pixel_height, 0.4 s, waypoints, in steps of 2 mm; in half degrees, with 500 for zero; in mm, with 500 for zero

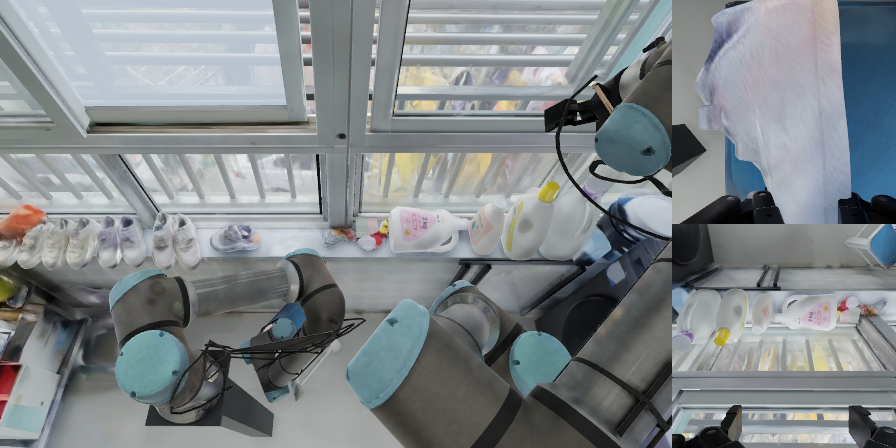R 430 503 528, 2 87 49, -100 2 2, 87. L -180 1580 389, 0 100 0, 64 0 77, 40. Camera 1919, 0 85 53, 100 0 0

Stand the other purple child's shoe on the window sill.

L292349192500500500460
